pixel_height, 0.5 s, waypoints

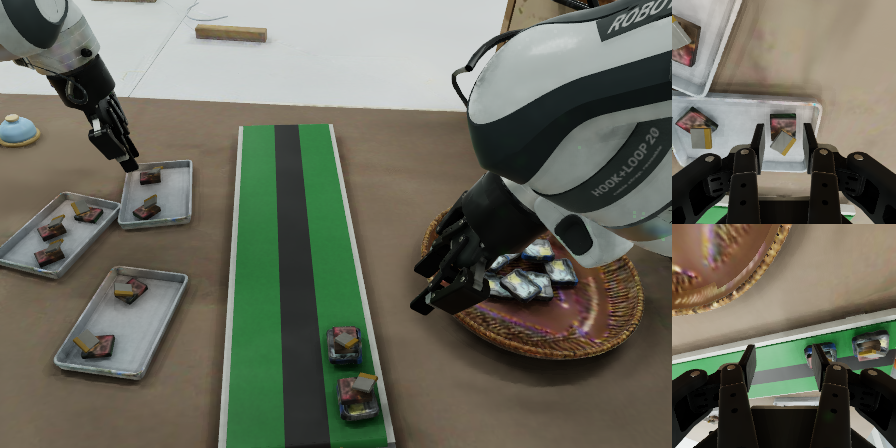R 111 420 382, -42 90 10, -20 1 -98, 51. L -308 468 683, 24 97 6, -25 0 97, 34. Camera 516, 2 66 75, 100 -3 0

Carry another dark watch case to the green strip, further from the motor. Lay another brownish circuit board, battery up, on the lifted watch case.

R554263079497574499499 L130158049500500500501
